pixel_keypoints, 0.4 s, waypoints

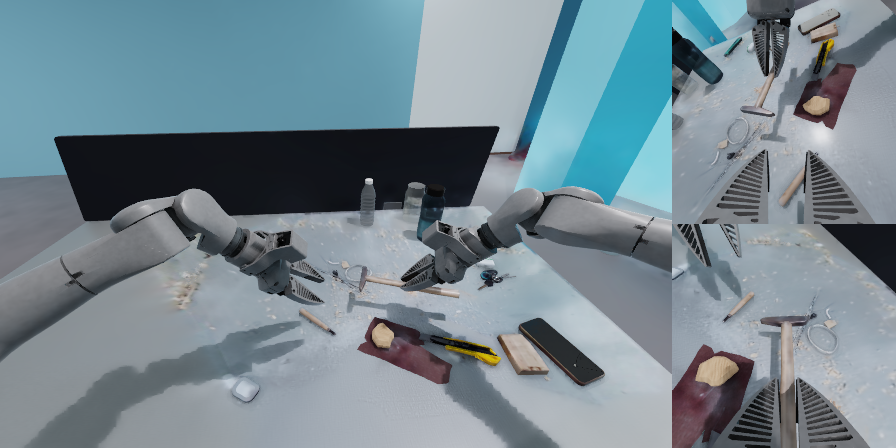R 189 158 729, -54 54 65, 23 -65 72, 21. L -43 158 648, 58 51 64, 3 77 -64, 48. Base. Camera 607, -1 -86 -51

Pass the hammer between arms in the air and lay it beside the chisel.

R589563476554598488555588467 L447569500482617504482581497 B500500500
